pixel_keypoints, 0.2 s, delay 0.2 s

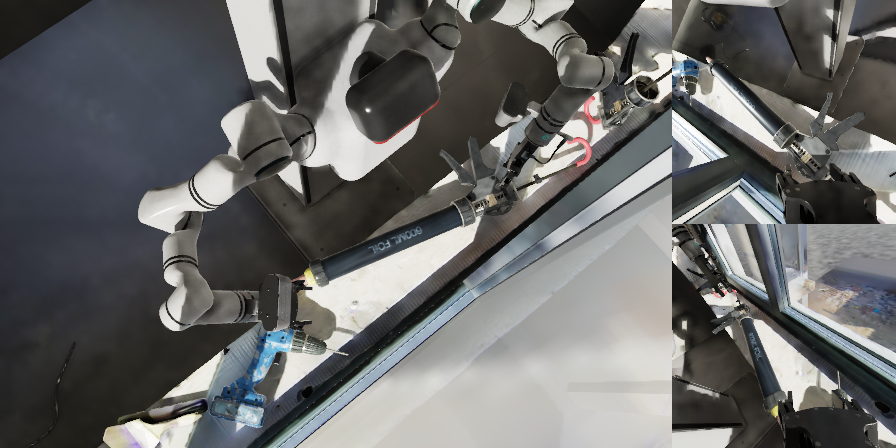R -64 167 1313, 58 9 81, -3 100 -10, 64. L 374 -111 1413, -25 50 83, 39 -73 56, 64. Camera 1495, 0 -25 -97

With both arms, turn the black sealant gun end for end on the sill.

R456610524479568528486626533 L664416504656451501624462515
